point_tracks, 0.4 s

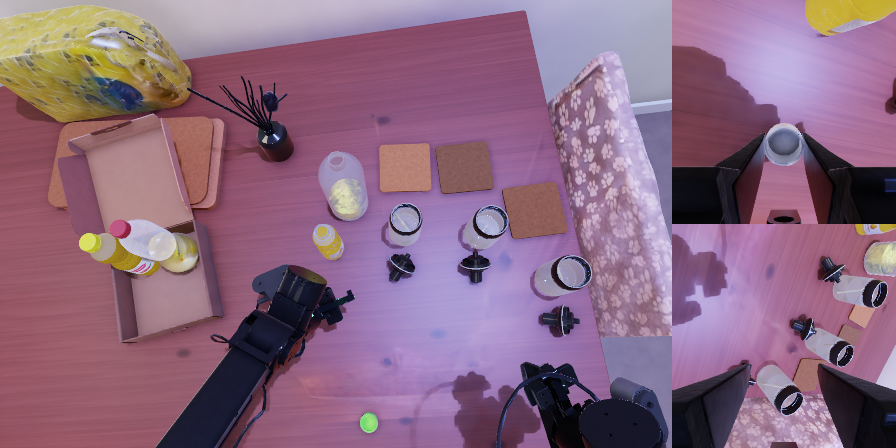R 262 213 567, -12 -24 96, -47 -84 -27, 56. L -25 156 796, 29 1 96, 88 -41 -26, 30. Camera 851, -12 -25 -96
0: (598.8, 454.4, 0.452)
1: (544.1, 406.4, 0.578)
2: (524.5, 363.7, 0.557)
10: (298.0, 321.4, 0.681)
11: (334.1, 303.3, 0.789)
12: (310.8, 312.9, 0.802)

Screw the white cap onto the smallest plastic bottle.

0: (577.3, 459.2, 0.479)
1: (518.5, 393.1, 0.602)
2: (495.5, 369.3, 0.564)
10: (287.8, 332.8, 0.672)
11: (332.1, 316.1, 0.771)
12: (323.7, 320.1, 0.780)
